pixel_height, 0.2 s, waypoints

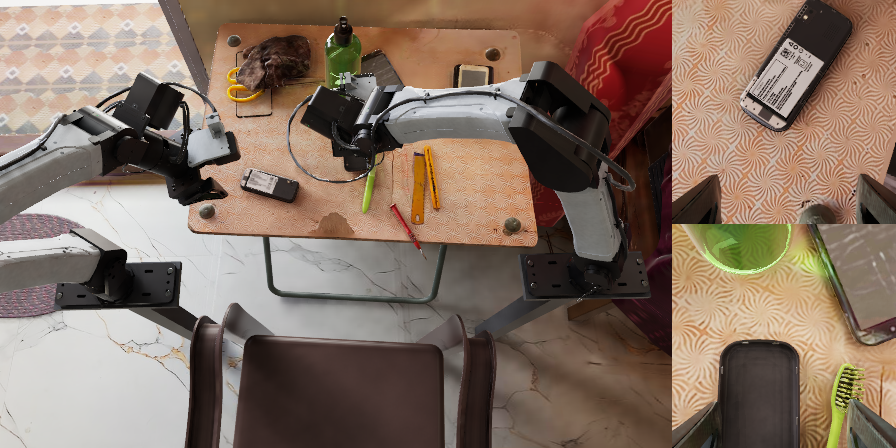R 33 850 492, -1 84 54, 99 -5 10, 63. L -218 811 386, 48 87 12, 29 -2 -96, 66. Camera 886, -1 94 34, 100 2 0

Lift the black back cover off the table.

R355127046504502505499 L219176073502501497501
